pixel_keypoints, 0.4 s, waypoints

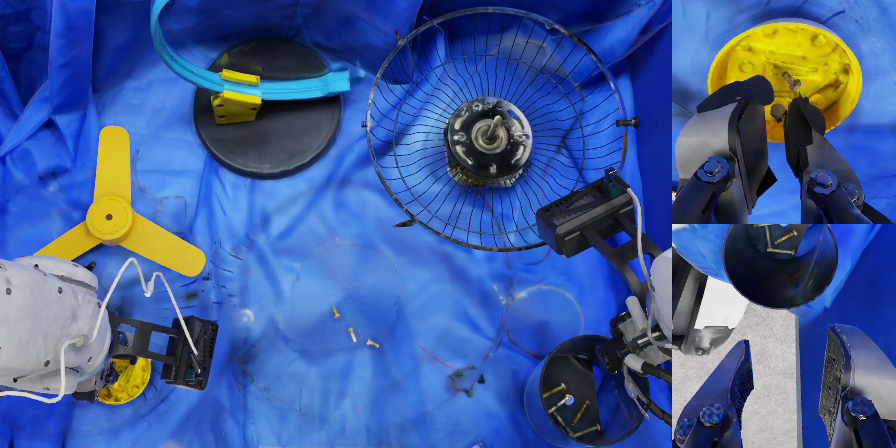R 249 99 770, 0 27 96, 89 -44 12, 35. L -241 148 984, 0 27 96, -14 95 -27, 5. Camera 1022, 0 -27 -96

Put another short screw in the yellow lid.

R847641500767702500827653500 L240685498269723499273695498
